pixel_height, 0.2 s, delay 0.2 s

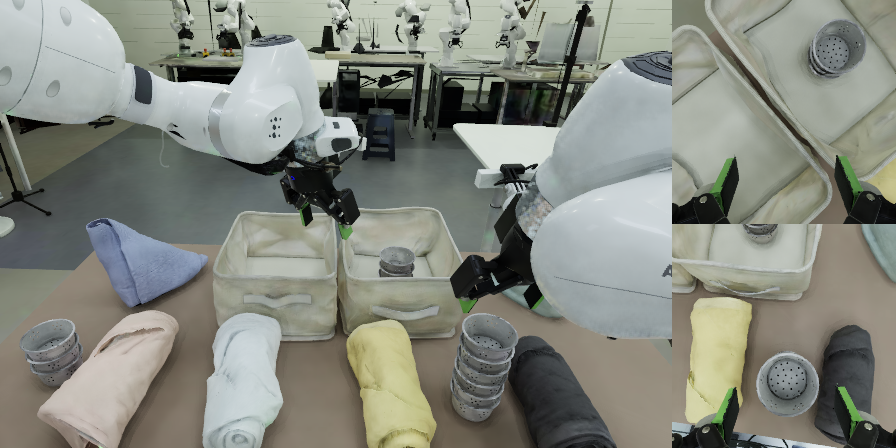R 219 356 441, -6 91 42, 99 0 14, 87. L -9 378 673, 23 94 24, 78 -3 -62, 86. Camera 562, 1 48 88, 100 -2 0

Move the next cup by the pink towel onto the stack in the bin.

R495302205 L294238178501498500501
